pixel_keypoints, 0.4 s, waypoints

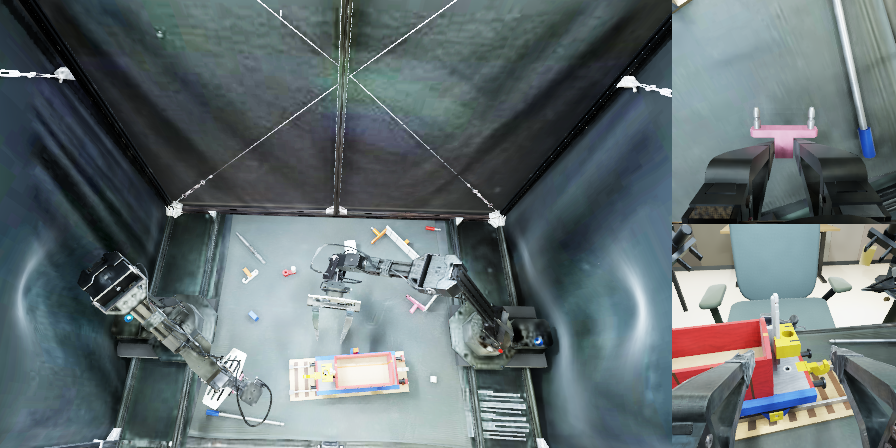R -18 315 1036, -12 92 -37, -99 -12 2, 59. L -298 453 1085, 2 49 87, -44 79 -43, 15. Camera 1235, 2 -45 -89

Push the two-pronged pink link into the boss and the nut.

R499606500509673500477667500 L401732495410745498411734494
